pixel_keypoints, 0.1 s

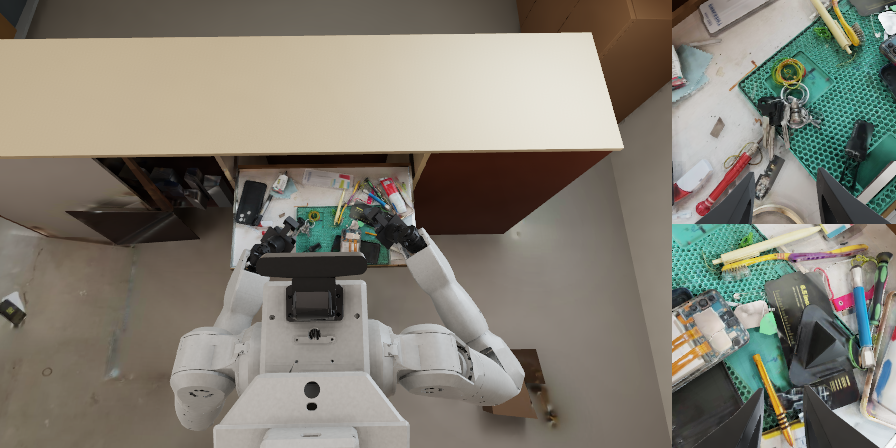R 150 10 1373, -37 -18 91, 65 -75 11, 24. L -159 37 1348, 33 -29 90, 77 63 -8, 38. Camera 1404, 0 -32 -95

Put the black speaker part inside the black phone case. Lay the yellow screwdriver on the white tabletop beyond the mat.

R558510509538514509542501510 L448533507471533506458511511
